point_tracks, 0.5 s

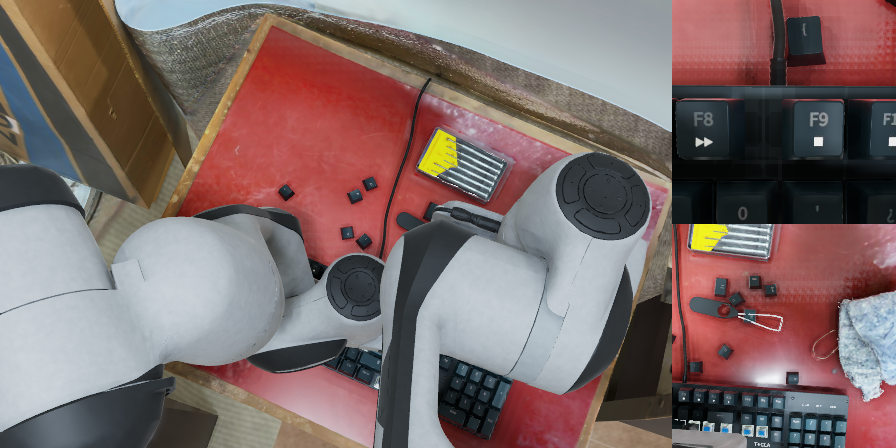R 186 47 877, -2 24 97, 94 33 -6, 78. L 23 132 1128, -1 24 97, 92 39 -9, 28. Camera 1166, 0 -24 -97
0: (544.8, 244.5, 0.761)
1: (470.2, 253.8, 0.880)
2: (560.0, 285.6, 0.874)
10: (355.4, 310.2, 1.012)
11: (369.5, 330.4, 1.126)
12: (336.4, 315.8, 1.130)

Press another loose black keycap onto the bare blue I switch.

0: (544.8, 244.5, 0.761)
1: (470.1, 253.8, 0.880)
2: (560.1, 285.6, 0.874)
10: (356.7, 305.1, 0.985)
11: (368.9, 324.9, 1.100)
12: (340.5, 312.8, 1.104)
